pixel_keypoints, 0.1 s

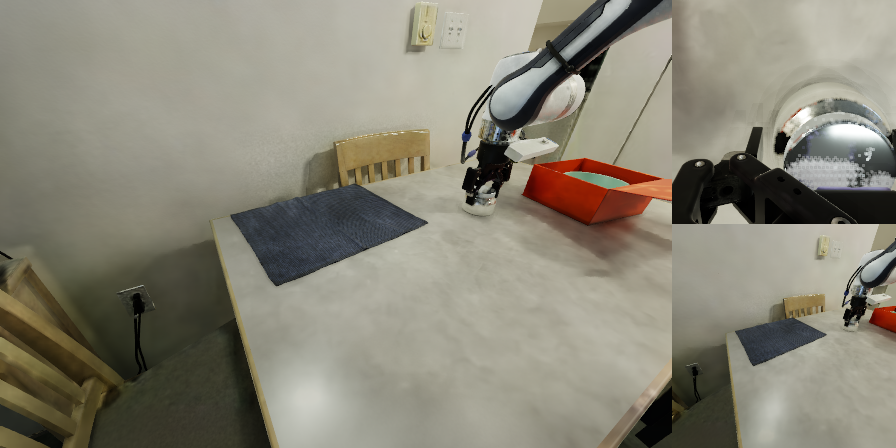R 406 -65 746, 4 86 50, -90 25 -36, 88. Camera 363, -1 -86 -52

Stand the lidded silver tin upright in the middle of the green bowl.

R654402502656460503629471503
